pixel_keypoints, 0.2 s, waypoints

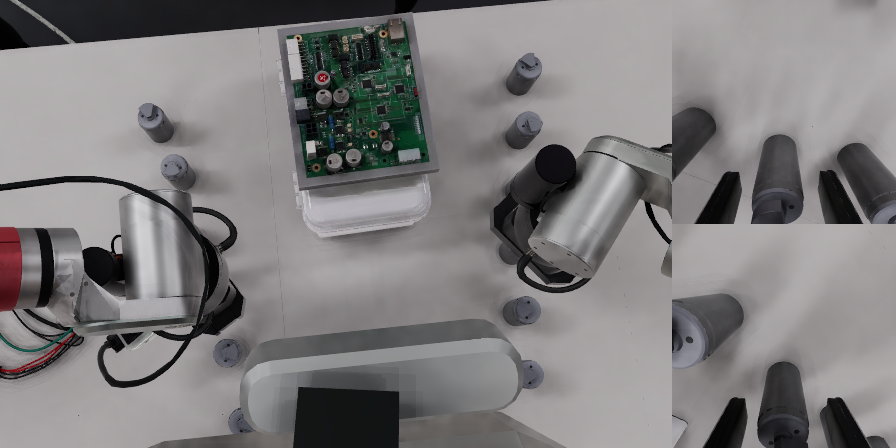R 233 28 898, 0 18 98, 69 71 -14, 54. L -154 78 890, 0 18 98, -60 -78 15, 54. Camera 944, 0 -18 -98

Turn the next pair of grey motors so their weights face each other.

R714508504662500503708566504 L356581504357560504394635503
